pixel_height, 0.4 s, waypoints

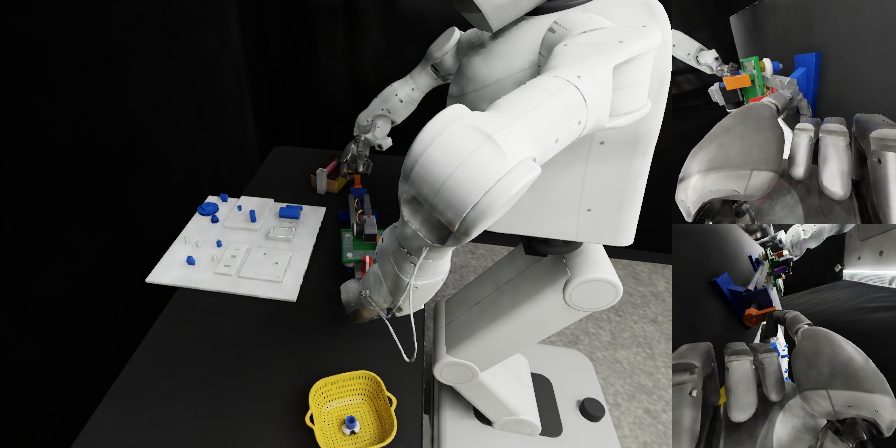R 64 636 1076, 15 10 -98, 50 -86 -1, 15, tips -42 -83 195, -41 -104 195, -24 -78 97, -5 -82 91, 16 -87 80. L 76 678 641, 34 63 69, -74 64 -22, 0, tips -38 90 188, -39 95 188, -25 77 99, -5 79 94, 14 83 85. Camera 733, 0 61 79, 100 0 0

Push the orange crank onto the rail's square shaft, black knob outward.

R357175097500500500485i500500500r500500500 L369284055500500500500t500499500i500500500l500500500
